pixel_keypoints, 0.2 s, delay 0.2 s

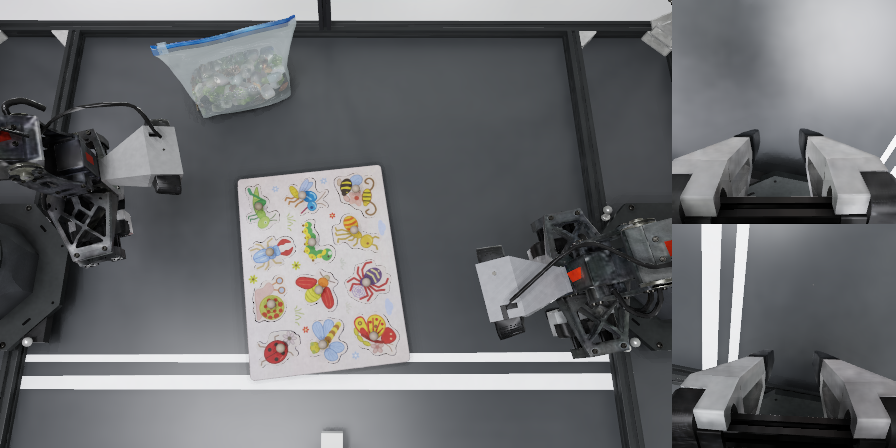R 257 87 599, 2 29 96, -18 -94 29, 31. L -278 -7 634, -2 29 96, 26 92 -28, 31. Camera 704, -1 -29 -96

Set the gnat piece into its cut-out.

done
